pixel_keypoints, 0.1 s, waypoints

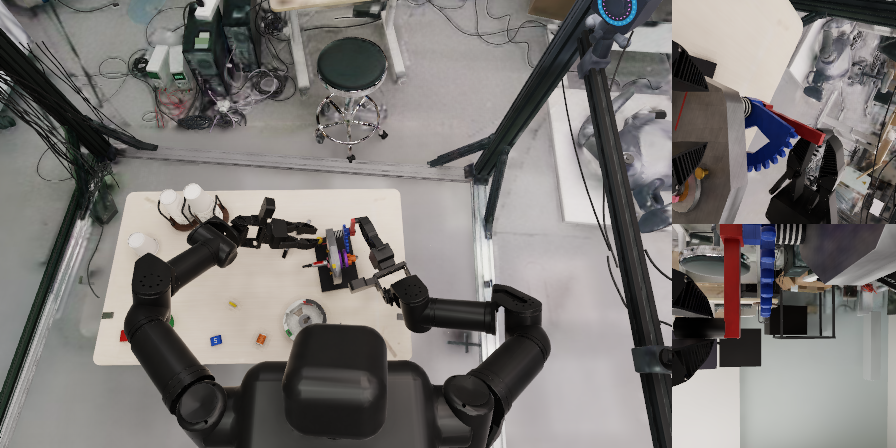R 83 -5 1205, -41 -84 35, 0 -39 -92, 17. L -67 40 1253, 93 9 36, 20 71 -68, 40. Camera 1288, -1 -38 -93

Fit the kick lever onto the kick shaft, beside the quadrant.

R545549500527499494528496507 L441514500480528503477511498
